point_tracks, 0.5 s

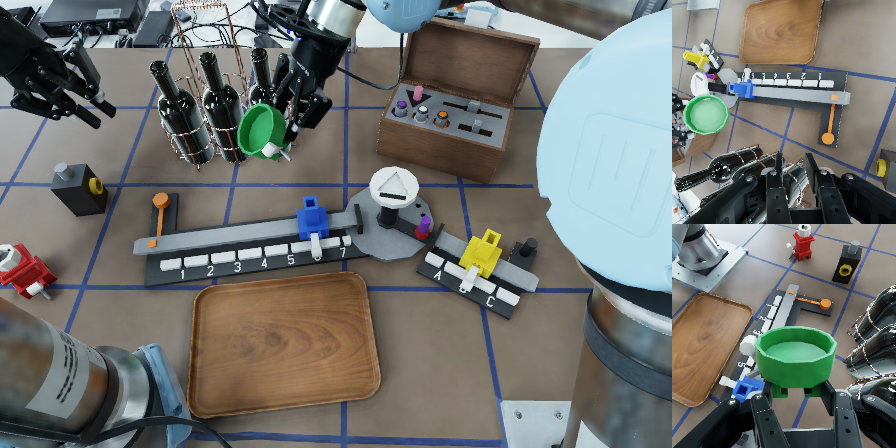R -88 -165 692, -45 69 57, -48 -72 50, 53. L -359 -166 628, 49 47 73, -84 48 26, 28. Camera 702, -1 -54 -84
0: (313.2, 59.9, 0.624)
1: (292.6, 139.0, 0.674)
2: (274.4, 112.8, 0.711)
10: (15.8, 53.3, 0.540)
11: (88.6, 123.0, 0.634)
12: (110.7, 105.6, 0.622)

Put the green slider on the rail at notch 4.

0: (227.6, 74.2, 0.629)
1: (188.4, 135.3, 0.674)
2: (188.5, 123.7, 0.695)
10: (30.3, 59.1, 0.554)
11: (100.8, 125.9, 0.647)
12: (122.0, 108.8, 0.634)
